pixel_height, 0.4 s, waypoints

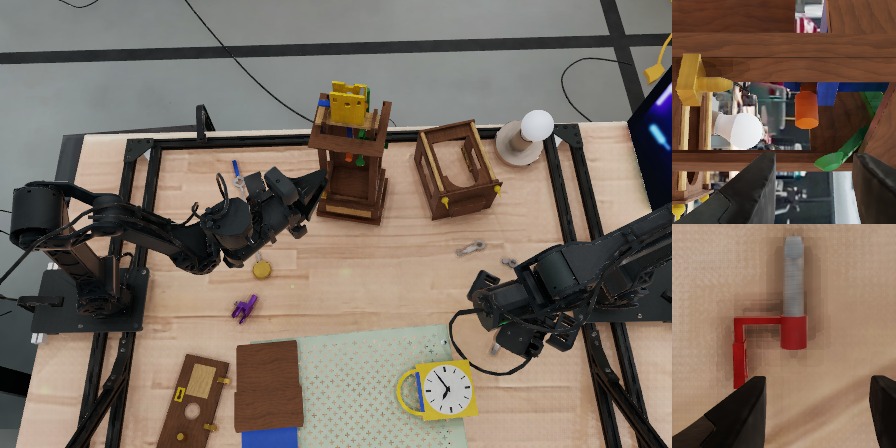R 274 949 229, -6 100 -5, -85 -3 53, 34. L -55 796 442, 75 -2 66, -2 -100 0, 26. Camera 1009, -3 91 41, 100 4 0

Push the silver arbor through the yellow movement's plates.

R511325056497498499499 L321180213500500500501
